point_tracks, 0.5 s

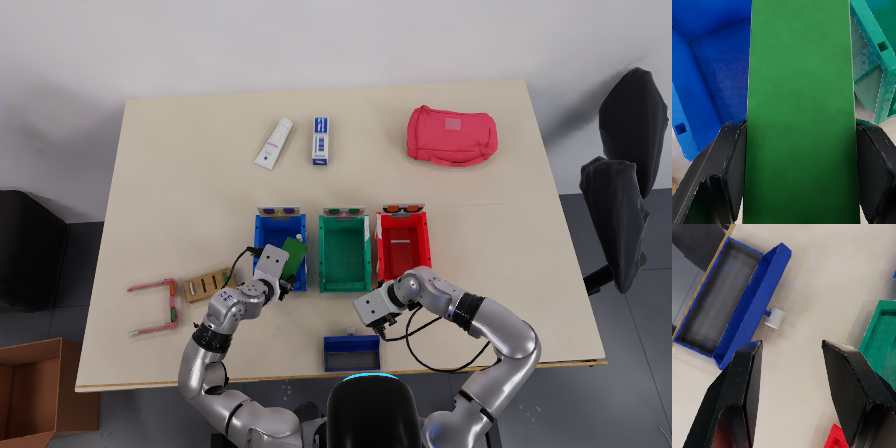R 61 191 926, -55 51 66, -46 -85 27, 34. L -116 107 971, 27 -23 94, 91 37 -17, 47. Camera 1035, 0 -41 -91
0: (402.8, 292.1, 0.846)
1: (371.6, 327.4, 0.918)
2: (359.4, 304.0, 0.933)
10: (258.9, 293.7, 0.859)
11: (296.5, 279.1, 0.965)
12: (269.1, 267.1, 0.977)

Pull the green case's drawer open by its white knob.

0: (418.1, 301.8, 0.836)
1: (371.0, 327.7, 0.900)
2: (369.0, 301.3, 0.923)
10: (259.0, 306.0, 0.846)
11: (301.1, 301.8, 0.942)
12: (295.7, 292.7, 0.950)
